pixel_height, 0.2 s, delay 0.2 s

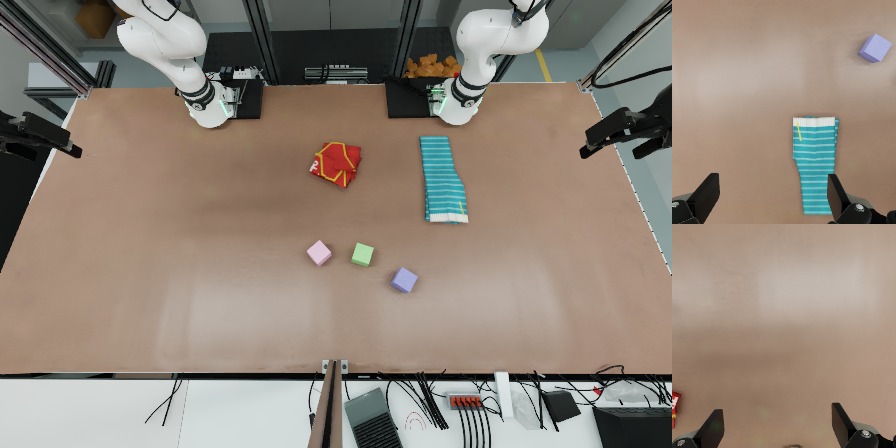R -543 420 289, 4 100 8, -100 4 -2, 89. L 493 415 277, 4 100 1, -100 4 6, 89. Camera 937, -1 94 33, 100 2 0

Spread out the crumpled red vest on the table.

R084154498500493500459
